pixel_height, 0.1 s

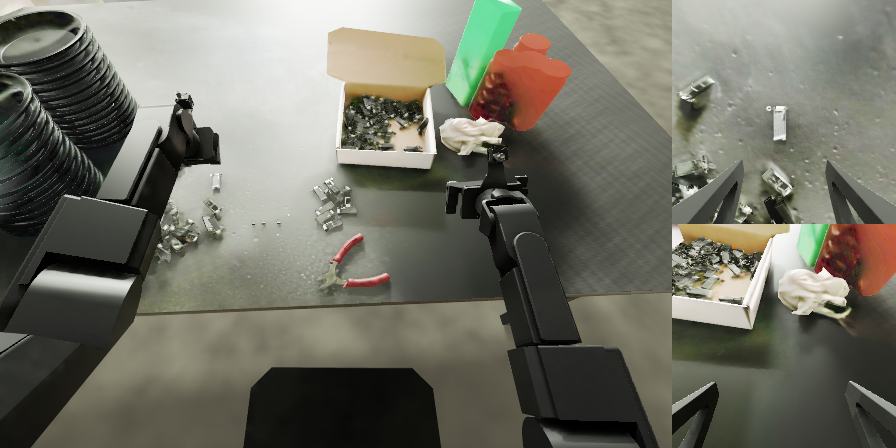R 298 507 389, 8 52 85, 99 -15 0, 99. L -298 515 462, -4 94 34, 99 0 11, 63. Base. Camera 622, 0 87 50, 100 0 0

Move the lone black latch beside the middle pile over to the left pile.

R475185115 L202162105500499500501 B500500500
